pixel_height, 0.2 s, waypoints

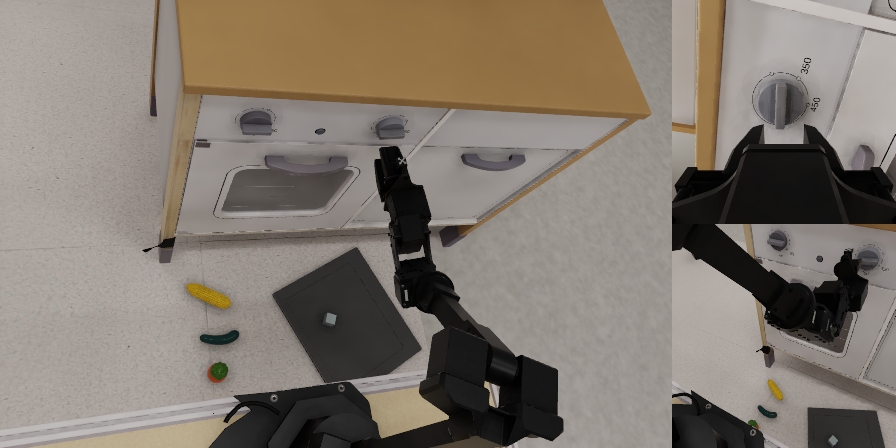R 278 573 378, -18 4 98, 20 98 0, 28. Camera 1112, 31 86 40, 94 -34 0

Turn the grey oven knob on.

R390148542503499506501
